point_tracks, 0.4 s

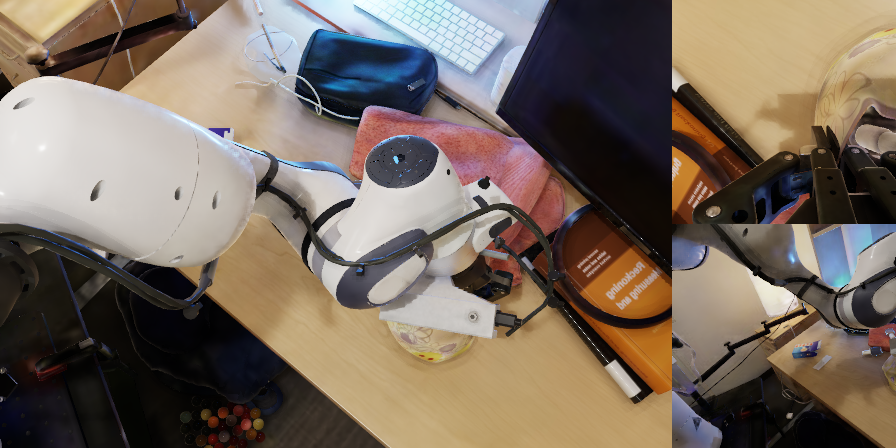R 191 107 860, 37 49 78, -88 -9 47, 6. Camera 923, 0 -43 -90
0: (454.0, 262.5, 0.766)
1: (482.7, 302.3, 0.854)
2: (464.2, 299.6, 0.866)

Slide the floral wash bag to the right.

0: (470.0, 271.3, 0.729)
1: (496.0, 311.6, 0.818)
2: (481.0, 309.3, 0.828)
